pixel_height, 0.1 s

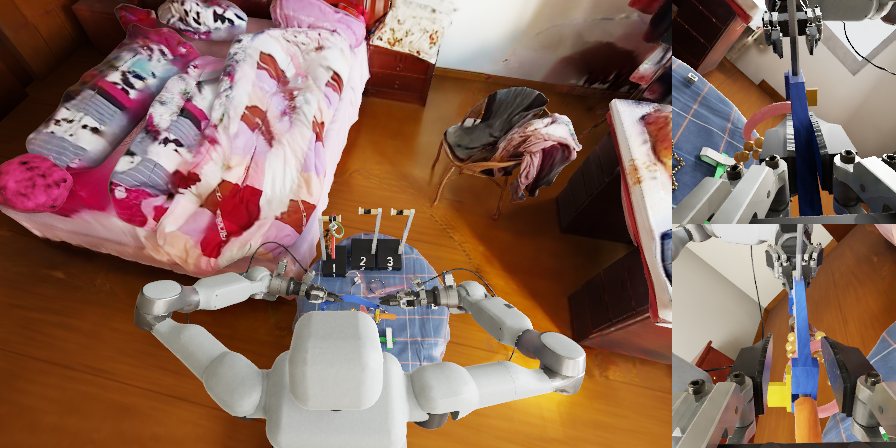R 142 1162 422, -99 11 -5, 5 74 67, 35. L 0 1172 431, 97 14 -22, -5 -73 -68, 10. Camera 1442, -1 84 54, 100 1 0

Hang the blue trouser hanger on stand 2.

R381299281503498500501 L340299271502498500490
